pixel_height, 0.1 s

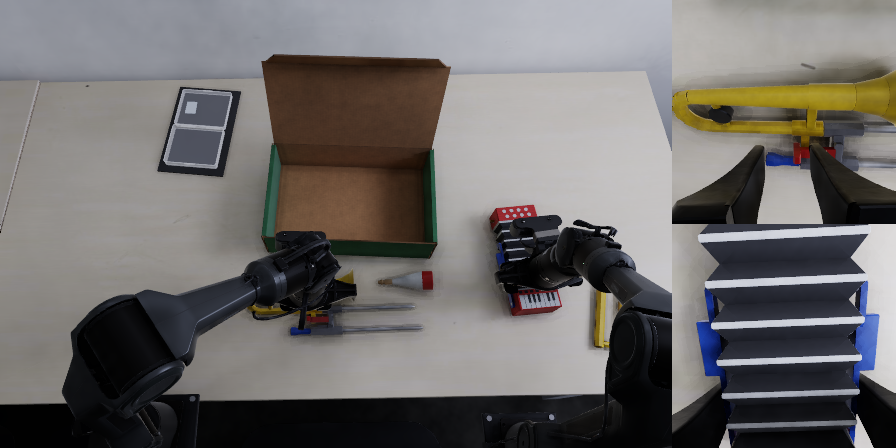R 350 886 259, 0 100 8, 99 -1 11, 85. L -64 844 209, -11 99 -1, 99 11 3, 32. Camera 911, -1 92 39, 100 1 0

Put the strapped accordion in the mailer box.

R526276027500490501490 L297284084502503497501
